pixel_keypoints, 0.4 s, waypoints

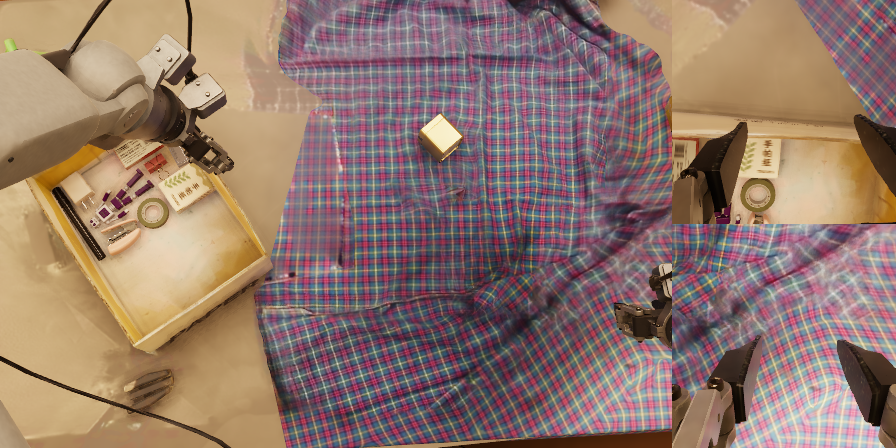R 402 110 1090, -3 -8 100, 100 -9 3, 51. L -172 -103 1135, 24 15 96, 69 66 -28, 68. Camera 1238, 0 -23 -97

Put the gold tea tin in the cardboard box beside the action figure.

R838650500770627500825619500 L463352514517395513473329509
